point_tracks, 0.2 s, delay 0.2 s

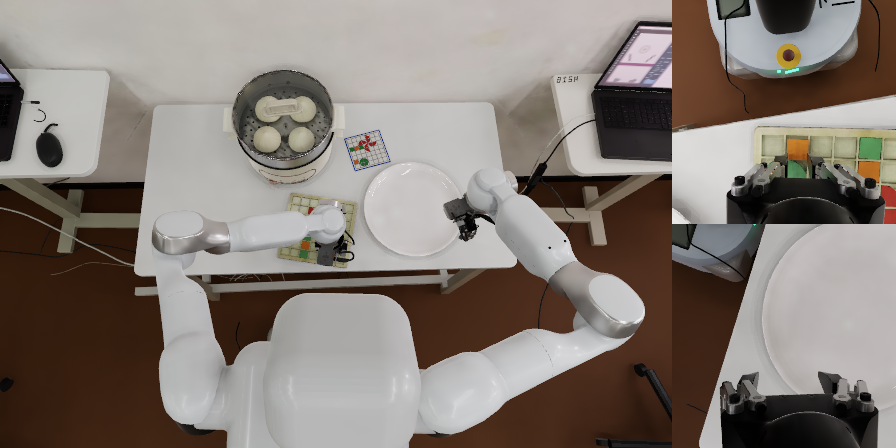R 346 8 1328, -1 30 95, -33 -90 28, 70. L -14 93 1413, -1 30 95, -99 -14 4, 24. Camera 1396, 1 -30 -95
0: (466.7, 213.4, 1.213)
1: (461.6, 240.8, 1.315)
2: (448.9, 212.8, 1.340)
10: (331.3, 244.0, 1.298)
11: (324.4, 253.1, 1.414)
12: (338.4, 255.0, 1.412)

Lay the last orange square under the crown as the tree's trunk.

0: (466.8, 213.4, 1.213)
1: (461.6, 240.9, 1.315)
2: (448.9, 212.9, 1.340)
10: (332.0, 244.4, 1.299)
11: (325.5, 253.5, 1.414)
12: (338.7, 255.4, 1.413)
